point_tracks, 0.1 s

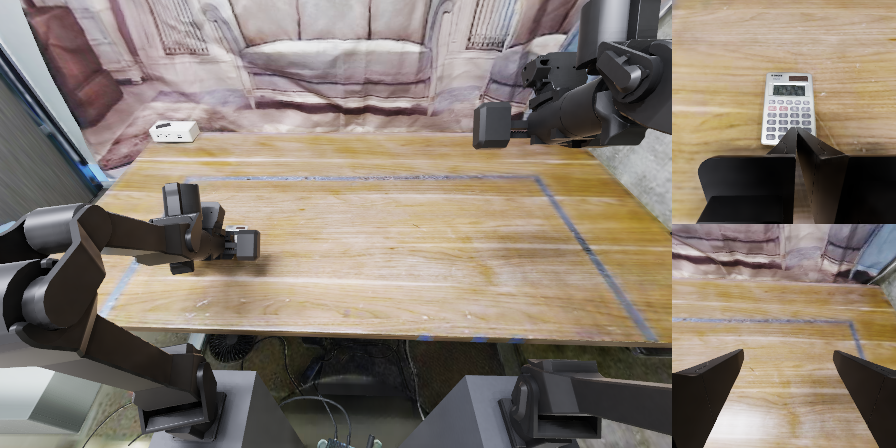R 294 -144 487, 4 -10 99, 100 0 -4, 85. L -248 49 676, 3 7 100, 100 0 -3, 0. Camera 547, -2 -69 -72
0: (569.5, 117.6, 0.368)
1: (482.6, 136.5, 0.489)
2: (548.3, 135.5, 0.485)
10: (202.1, 245.6, 0.556)
11: (231.6, 245.6, 0.676)
12: (222.9, 245.6, 0.676)

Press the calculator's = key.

0: (569.6, 117.6, 0.367)
1: (482.4, 136.5, 0.489)
2: (548.5, 135.5, 0.485)
10: (196.2, 239.7, 0.533)
11: (237.2, 239.9, 0.652)
12: (209.9, 239.8, 0.654)
